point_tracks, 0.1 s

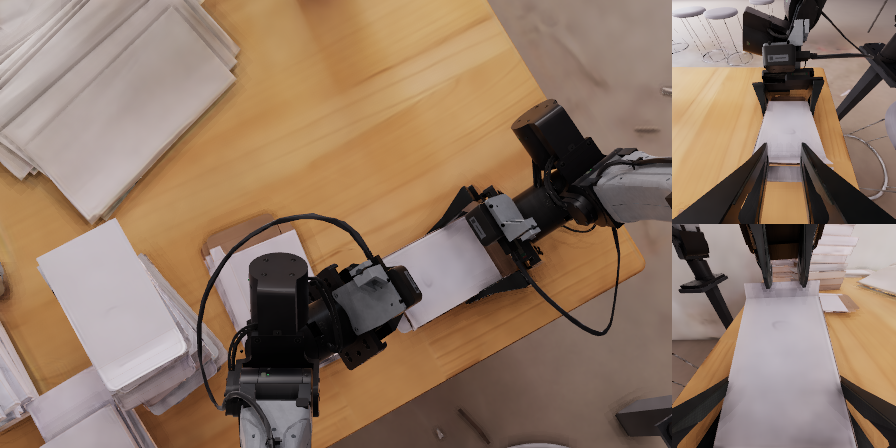R 140 47 1261, -81 55 22, -52 -84 19, 87. L 65 70 1183, 71 -34 62, 53 84 -15, 35. Camera 1264, 0 -20 -98
0: (543.9, 207.6, 1.235)
1: (481.0, 303.6, 1.251)
2: (431.7, 226.2, 1.272)
10: (315.8, 332.4, 1.109)
11: (409.0, 309.6, 1.179)
12: (381.7, 266.7, 1.187)

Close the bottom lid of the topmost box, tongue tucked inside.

0: (543.9, 207.6, 1.236)
1: (480.5, 302.6, 1.251)
2: (432.3, 227.1, 1.271)
10: (306.9, 341.2, 1.127)
11: (402.6, 319.3, 1.191)
12: (376.5, 276.9, 1.201)
